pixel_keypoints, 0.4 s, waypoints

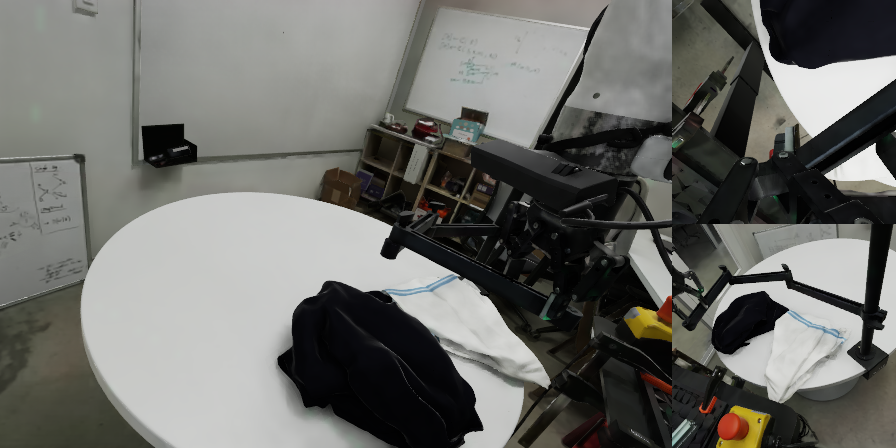R 235 86 397, -12 89 45, -23 -46 86, 62. Camera 408, 27 -88 -40

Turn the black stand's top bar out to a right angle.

R729475505714642508669581499
